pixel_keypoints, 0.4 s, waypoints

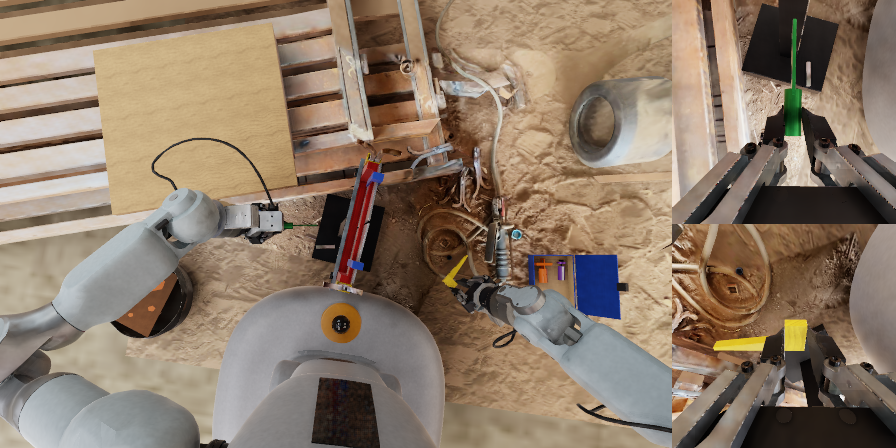R 296 154 1000, -26 -5 97, -70 70 -15, 20. L -129 4 989, 45 6 89, 2 100 -8, 16. Camera 1233, 0 -8 -100

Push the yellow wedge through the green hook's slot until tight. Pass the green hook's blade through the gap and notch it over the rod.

R594587427568575432563587434 L437473410465494421467482420
